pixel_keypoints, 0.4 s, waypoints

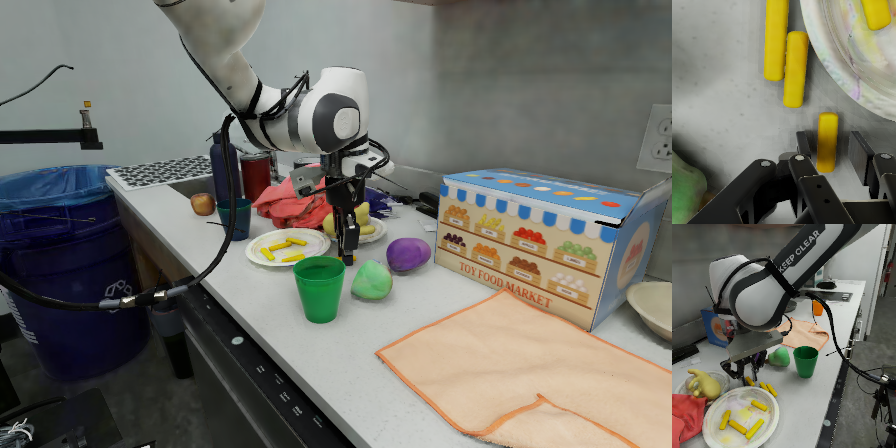R 19 63 751, 1 93 37, -17 -36 92, 35. Camera 351, -2 -93 -37

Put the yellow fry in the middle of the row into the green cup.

R508463496511556500506540493
